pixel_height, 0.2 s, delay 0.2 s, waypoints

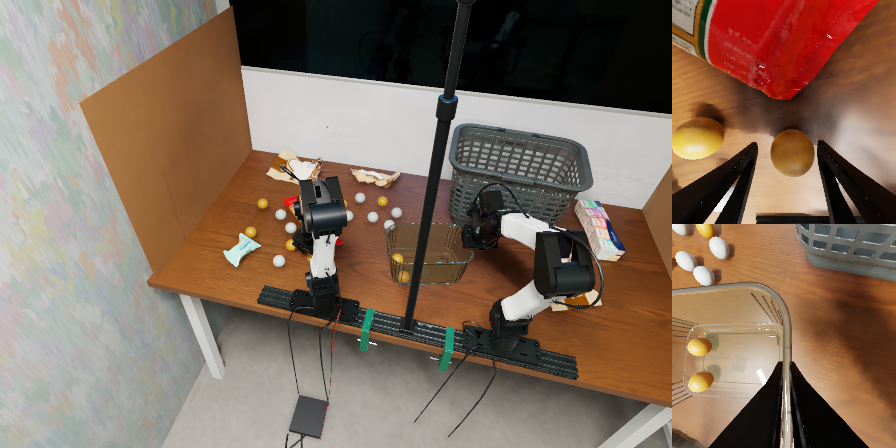R 413 900 898, -13 85 52, 99 13 3, 7. L -75 993 932, -4 99 14, 84 11 -53, 58. Camera 1022, 0 68 74, 100 0 0

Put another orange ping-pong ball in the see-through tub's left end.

R468244119498501499493 L312256026498500500480
